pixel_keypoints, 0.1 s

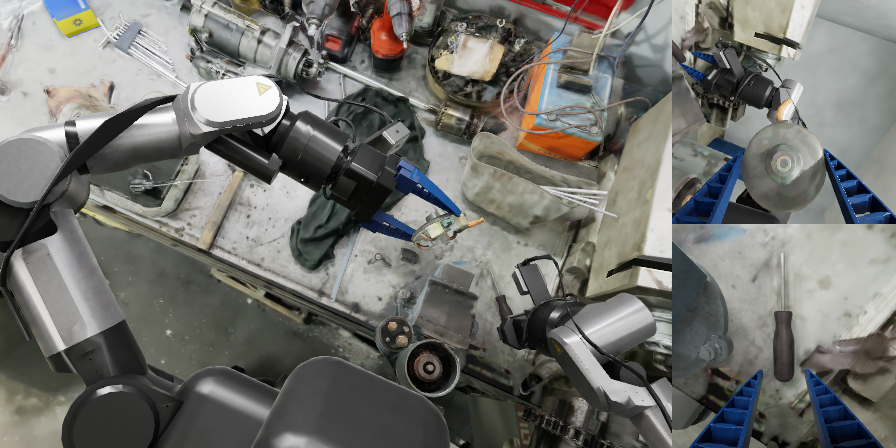R 338 192 932, -4 14 99, 96 -25 7, 42. L 132 1 662, 87 48 6, 32 -47 -83, 77. Camera 996, 0 -27 -96

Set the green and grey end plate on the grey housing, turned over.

R709659500666659500694647500 L537495454617585494598578458
